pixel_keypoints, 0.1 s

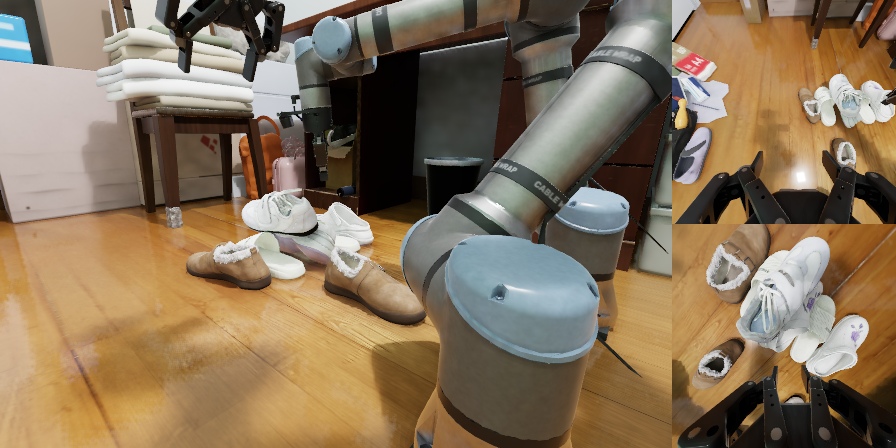R -32 -130 883, 10 95 31, -2 -31 95, 40. L -156 -195 437, -35 77 53, 68 -18 71, 88. Camera 339, 0 -97 -26

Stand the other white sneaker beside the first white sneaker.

R464363467464438465472431473
